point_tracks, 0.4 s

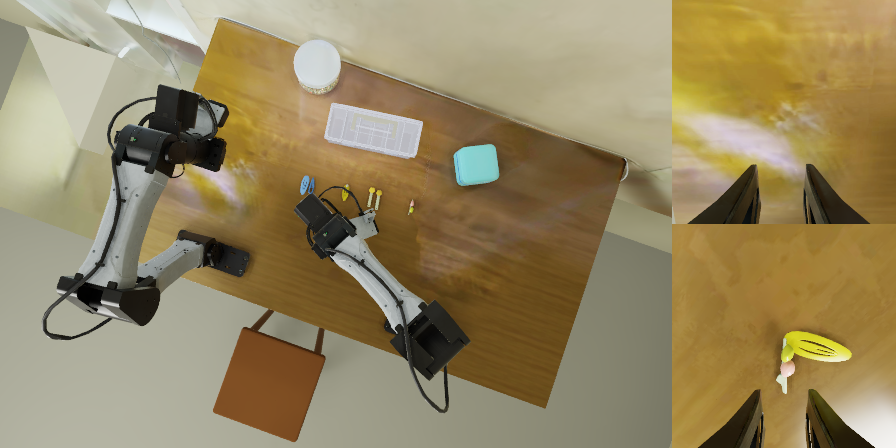R 1 32 890, 1 4 100, 39 92 -4, 27. L -269 -166 775, 9 -19 98, 94 33 -2, 28. Camera 942, -1 -4 -100
0: (335.9, 236.6, 0.770)
1: (332.8, 228.3, 0.891)
2: (339.9, 245.1, 0.889)
10: (188.3, 148.5, 0.658)
11: (225.4, 153.1, 0.775)
12: (205.5, 146.0, 0.776)

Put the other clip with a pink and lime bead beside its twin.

0: (335.9, 237.5, 0.775)
1: (333.1, 229.6, 0.896)
2: (340.0, 246.2, 0.894)
10: (188.1, 148.2, 0.657)
11: (225.4, 152.8, 0.774)
12: (205.1, 145.6, 0.775)
